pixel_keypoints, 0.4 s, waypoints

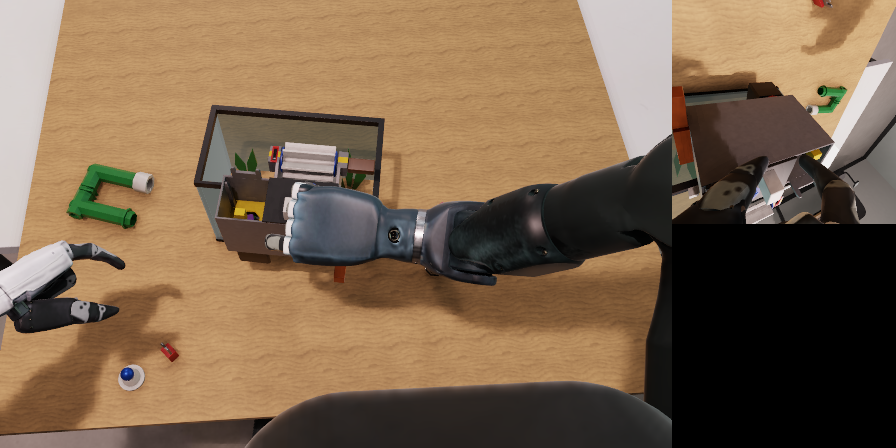R -60 18 714, -49 -2 87, -87 -7 -49, 22, tips 11 95 174, 12 138 182, -3 97 122, -22 100 124, -41 101 123. L -243 72 692, 67 30 68, -2 -91 42, 44, tips -10 91 176, -11 150 186, 4 98 123, 23 100 124, 41 103 123. Camera 886, 0 -45 -89

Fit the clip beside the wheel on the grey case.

R420657604399617585371637594i500501500l500500500 L171555500285554501278642498t500500500i500500500l500500500
